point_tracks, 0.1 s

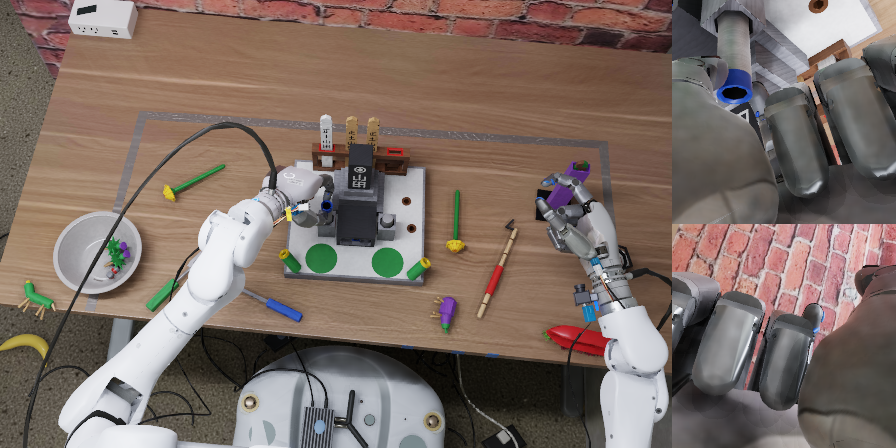R 336 -48 1141, -86 -51 -5, -36 67 -64, 34, tips -26 -142 240, -22 -183 240, -2 -142 143, 18 -144 136, 36 -150 126. L -21 -31 1326, 26 38 89, 5 -92 38, 19, tips -43 149 229, -44 176 230, -14 143 136, 7 145 130, 26 152 122. Camera 1352, 0 -38 -92
0: (605.2, 232.2, 1.147)
1: (546.0, 183.7, 1.158)
2: (540.1, 205.3, 1.124)
3: (-0.026, -0.142, 0.240)
4: (-0.022, -0.183, 0.240)
5: (-0.002, -0.142, 0.143)
6: (0.018, -0.144, 0.136)
7: (0.036, -0.150, 0.126)
10: (306.1, 179.6, 1.219)
11: (325.6, 198.1, 1.333)
12: (324.5, 217.0, 1.318)
13: (-0.043, 0.149, 0.229)
14: (-0.044, 0.176, 0.230)
15: (-0.014, 0.143, 0.136)
16: (0.007, 0.145, 0.130)
17: (0.026, 0.152, 0.122)

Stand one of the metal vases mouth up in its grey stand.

0: (605.2, 232.2, 1.147)
1: (546.1, 183.3, 1.159)
2: (540.0, 205.6, 1.123)
3: (-0.025, -0.142, 0.240)
4: (-0.022, -0.182, 0.240)
10: (306.3, 180.6, 1.223)
11: (325.6, 201.2, 1.335)
12: (324.7, 216.0, 1.324)
13: (-0.044, 0.149, 0.230)
